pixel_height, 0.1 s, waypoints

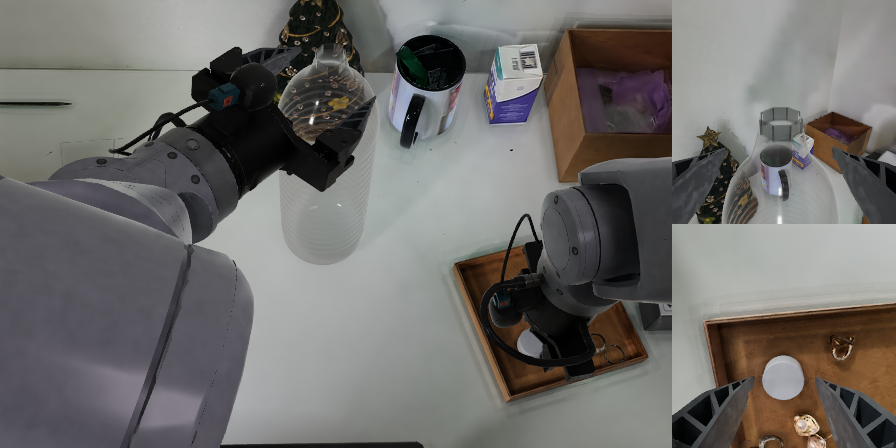R 244 822 304, 0 100 1, -20 -1 98, 46. L 15 566 437, 61 24 76, 78 0 -62, 81. Camera 847, 3 88 47, 100 -4 0

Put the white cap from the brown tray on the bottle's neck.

R534342016499500500473 L330084281500500500473
